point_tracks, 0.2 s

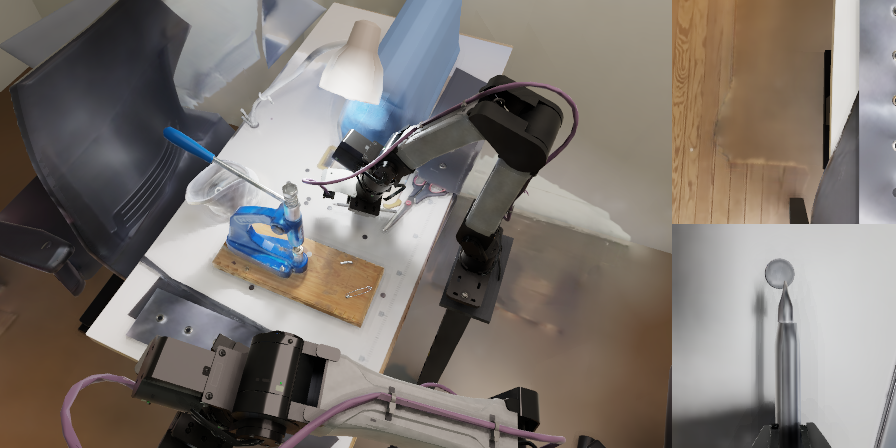R 44 -43 1161, -26 31 92, 18 -92 36, 6. L -162 222 638, -45 34 82, 37 -77 52, 90. Camera 977, 0 -55 -83
0: (373.3, 184.2, 1.051)
1: (354.7, 210.0, 1.156)
2: (356.7, 199.3, 1.166)
10: (231.1, 400.2, 0.539)
11: (224.1, 365.1, 0.667)
12: (179.3, 451.1, 0.610)

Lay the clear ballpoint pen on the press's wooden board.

0: (383.9, 203.0, 0.996)
1: (358.8, 227.9, 1.097)
2: (359.1, 218.7, 1.105)
